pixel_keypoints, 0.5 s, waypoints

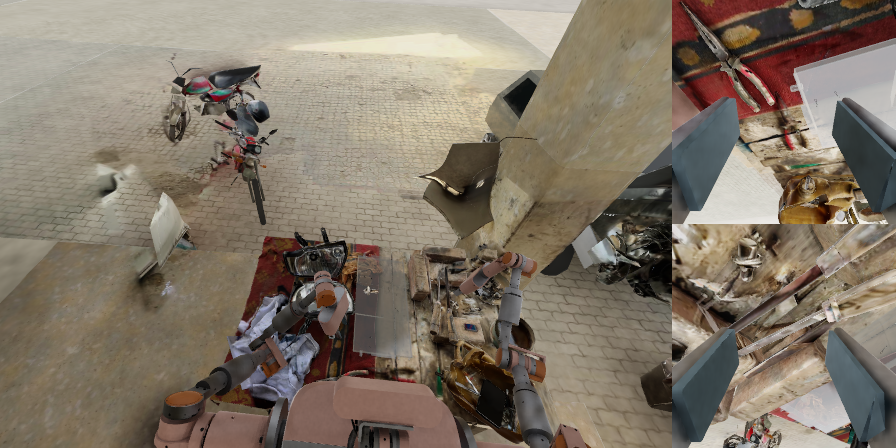R 533 281 1236, -25 55 80, -74 42 -52, 48. L 20 386 1064, 21 76 62, 43 -64 64, 51. Camera 1250, 3 -69 -72

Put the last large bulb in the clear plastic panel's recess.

R640604577627612571618622575 L498628500508646497502666503
